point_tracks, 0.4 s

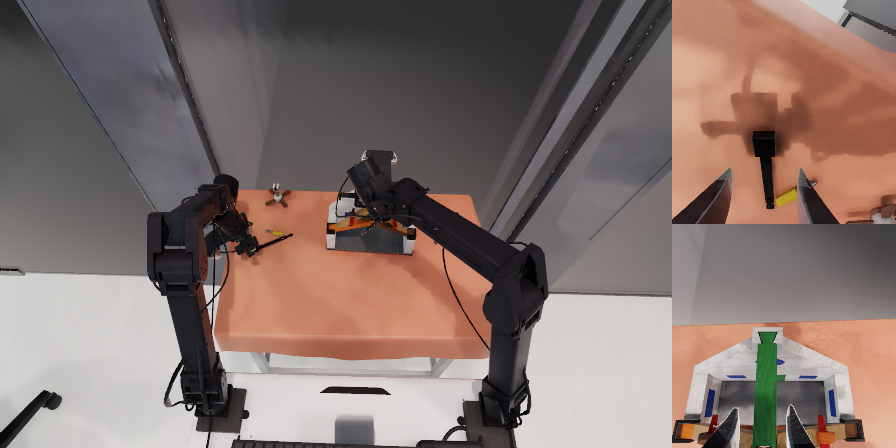R 96 -73 963, 6 -19 98, 100 6 -5, 25. L -235 49 1113, 20 45 87, -46 -74 49, 38. Camera 991, 0 -57 -82
0: (378.7, 200.4, 0.846)
1: (367.0, 193.0, 0.964)
2: (386.0, 194.0, 0.962)
10: (232.2, 221.9, 1.008)
11: (247.1, 233.9, 1.127)
12: (254.5, 250.0, 1.098)

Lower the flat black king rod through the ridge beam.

0: (378.8, 200.3, 0.846)
1: (367.1, 192.8, 0.964)
2: (385.9, 193.9, 0.962)
10: (232.5, 222.6, 1.009)
11: (247.4, 234.8, 1.128)
12: (254.9, 250.9, 1.099)
